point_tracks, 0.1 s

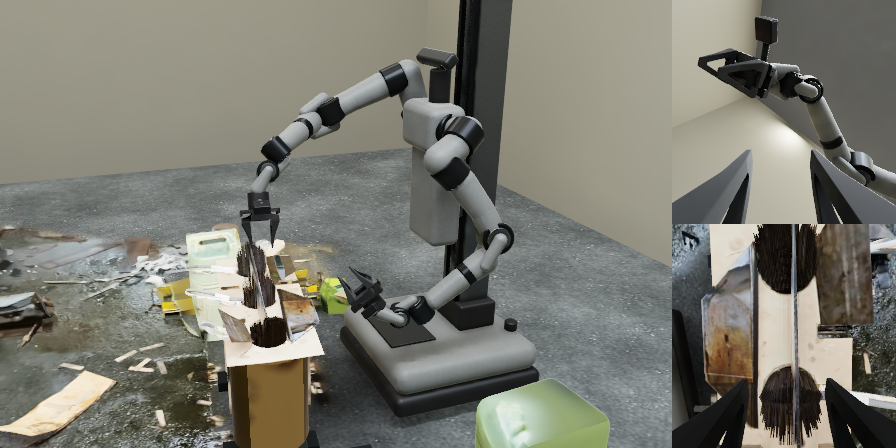R -193 53 1755, 8 100 -3, -98 7 -18, 49. L 27 134 1799, -65 -71 -26, 76 -63 -16, 38. Camera 854, 0 -94 -34
0: (258.5, 198.4, 1.759)
1: (275.2, 243.2, 1.761)
2: (248.6, 245.3, 1.749)
10: (374.9, 305.1, 1.830)
11: (354.4, 267.7, 1.794)
12: (338.1, 281.0, 1.804)

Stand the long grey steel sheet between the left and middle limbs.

done
